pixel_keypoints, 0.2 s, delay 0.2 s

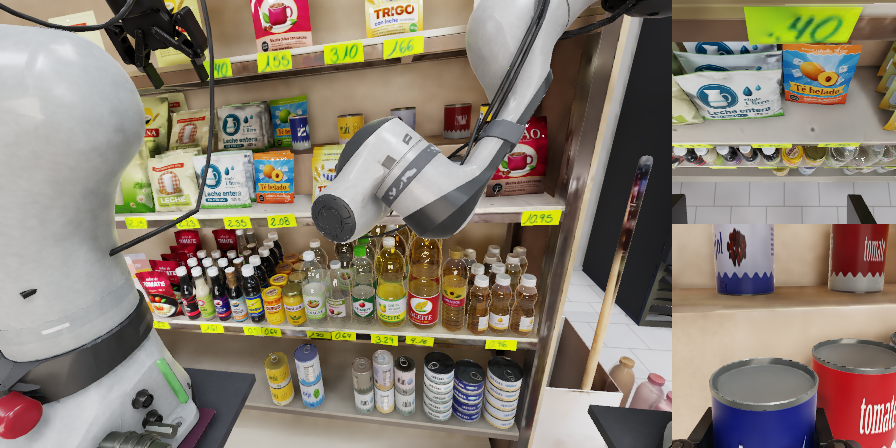R 144 -106 698, 43 -29 86, 90 9 -42, 54. L -272 -249 545, 18 63 75, 98 -2 -21, 88. Camera 242, -10 -92 -38

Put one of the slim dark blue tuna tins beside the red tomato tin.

R548446509557431495571431519 L304173500376286499321297501
